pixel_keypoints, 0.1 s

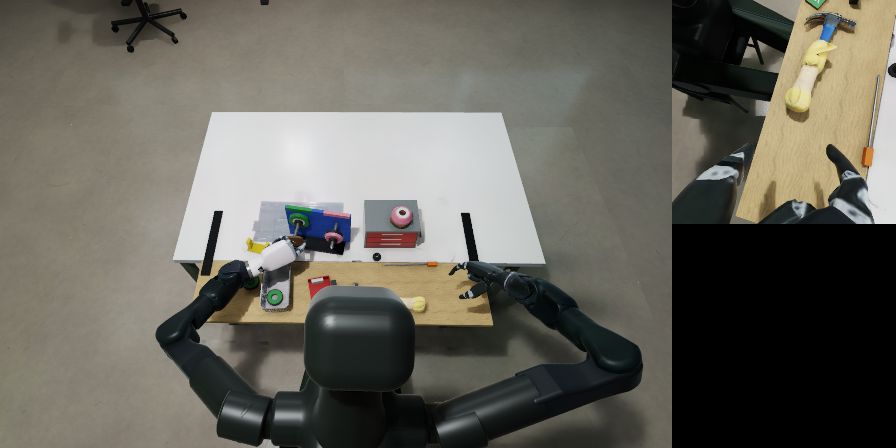R 354 181 1154, -47 59 66, -25 -80 54, 64, tips 8 81 176, 8 161 189, -5 90 119, -23 94 124, -42 95 121. L -146 60 1303, 17 -59 79, 97 -6 -25, 72, tips -15 94 166, -14 188 170, 1 110 113, 22 112 112, 38 116 113. Camera 1257, -1 -53 -85

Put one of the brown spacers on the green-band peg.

R650561500627614498613572502t500500500i500499500l500500500 L447559505463522509450523500t500500500l500500500
